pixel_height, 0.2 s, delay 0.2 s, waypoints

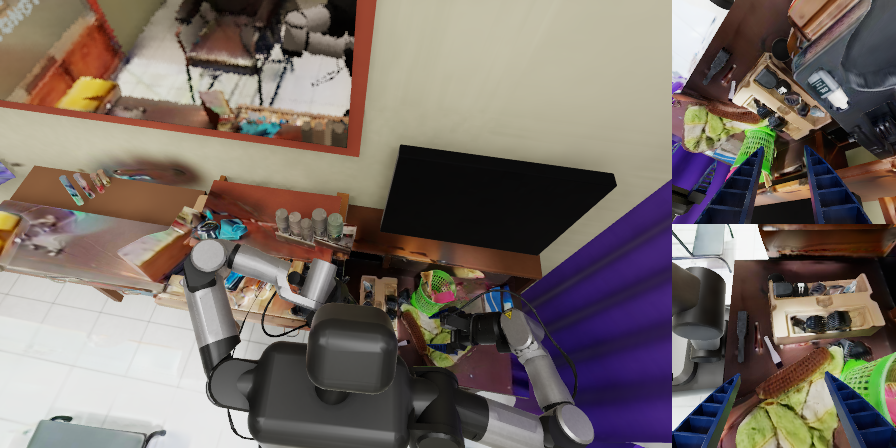R 334 1201 300, -65 74 14, 19 -2 98, 82. L 64 1120 365, 33 93 15, -62 10 77, 39. Camera 1368, 2 86 50, 100 -2 0

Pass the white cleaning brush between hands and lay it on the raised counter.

R421334116499473488466 L340300260510526495491
